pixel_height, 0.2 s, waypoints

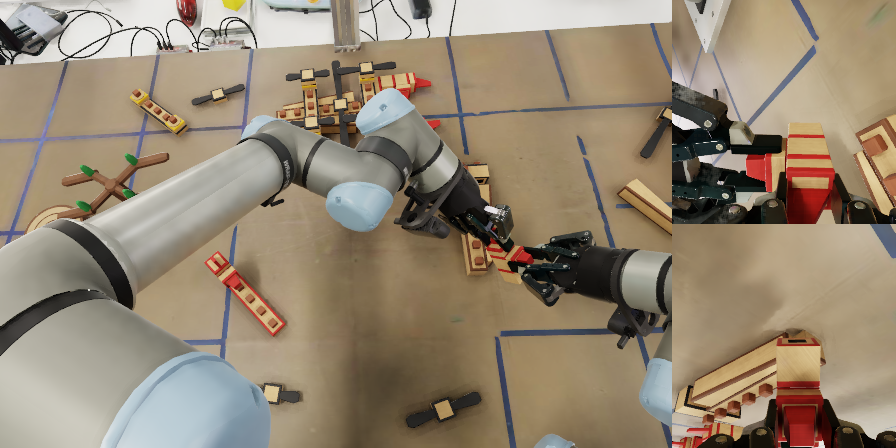R 257 681 236, -52 74 43, -68 -6 -73, 31. L 225 682 267, 64 67 -38, -52 74 42, 31. Camera 786, -6 91 41, 100 7 0

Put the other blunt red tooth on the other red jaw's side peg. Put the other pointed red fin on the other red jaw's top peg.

R520260103500500500469 L498243103500500500469
